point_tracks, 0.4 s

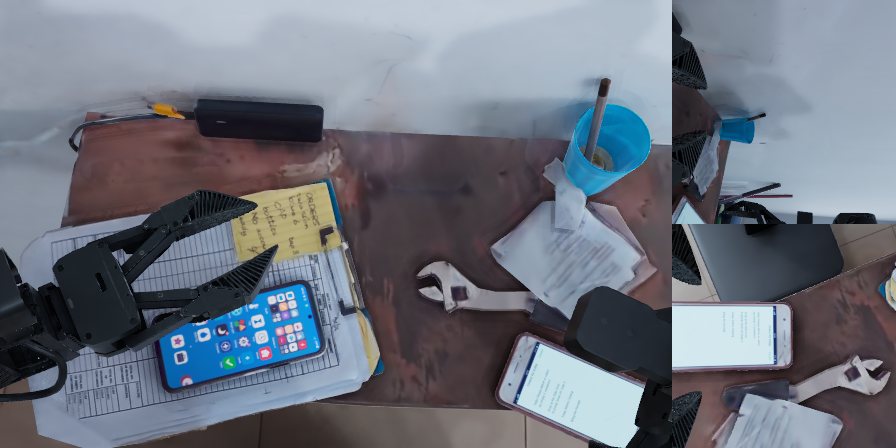R 252 162 714, -15 23 96, 43 -86 27, 91. L -64 5 649, 89 -41 20, 45 85 -28, 40. Camera 775, 0 -32 -95
0: (680.2, 395.2, 0.598)
1: (585.4, 453.0, 0.699)
2: (625.1, 343.4, 0.729)
10: (126.7, 290.5, 0.624)
11: (275.5, 260.6, 0.641)
12: (245.5, 200.7, 0.657)

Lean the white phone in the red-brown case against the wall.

0: (675.7, 395.6, 0.599)
1: (583.8, 453.3, 0.700)
2: (621.5, 343.7, 0.730)
10: (126.5, 290.6, 0.624)
11: (275.3, 260.8, 0.641)
12: (245.3, 200.9, 0.657)
